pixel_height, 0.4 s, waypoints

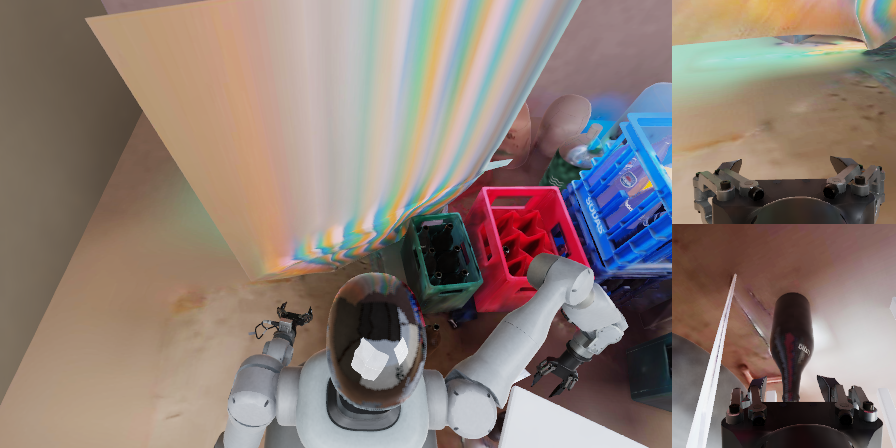R 649 1282 186, -33 82 -46, 85 6 -52, 56. L -144 1487 536, 14 60 79, 98 2 -19, 97. Camera 1592, 0 85 53, 100 0 0

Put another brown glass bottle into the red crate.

R537410301476525510501
